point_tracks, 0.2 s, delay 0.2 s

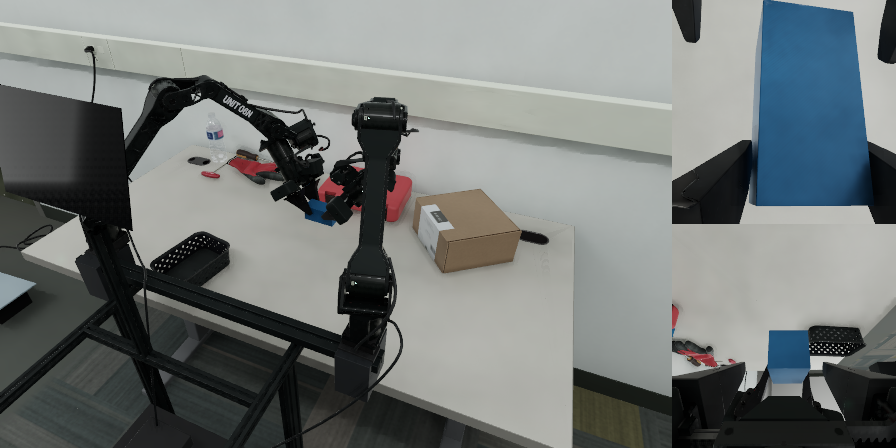R -7 -40 1128, -65 38 66, -44 52 -73, 80. L -62 -42 1153, 49 86 12, -43 36 -83, 44. Camera 844, 0 -81 -59
0: (365.8, 188.0, 1.049)
1: (341.6, 199.0, 1.164)
2: (324.3, 218.3, 1.091)
10: (289.3, 167.4, 1.138)
11: (306.5, 211.9, 1.126)
12: (318.0, 203.9, 1.179)

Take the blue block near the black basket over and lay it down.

0: (364.2, 190.4, 1.053)
1: (340.2, 201.2, 1.169)
2: (323.0, 220.6, 1.096)
10: (289.5, 167.1, 1.139)
11: (308.7, 210.2, 1.135)
12: (316.6, 204.7, 1.172)
